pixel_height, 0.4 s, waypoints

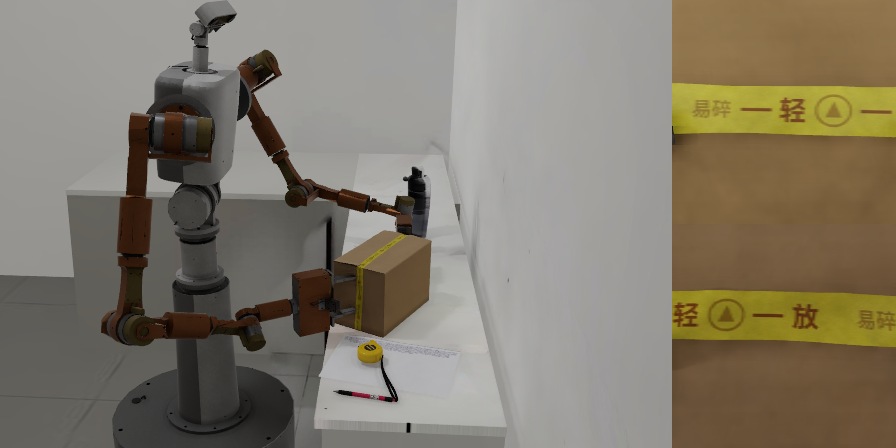R 36 829 1745, 91 0 42, 1 100 0, 84. L 195 828 1984, -6 1 -100, -1 -100 -1, 84. Base. Head -10 50. Camera 934, 0 34 94, 100 0 0

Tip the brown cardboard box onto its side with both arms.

R350291114500500500500 L404255114500501500500
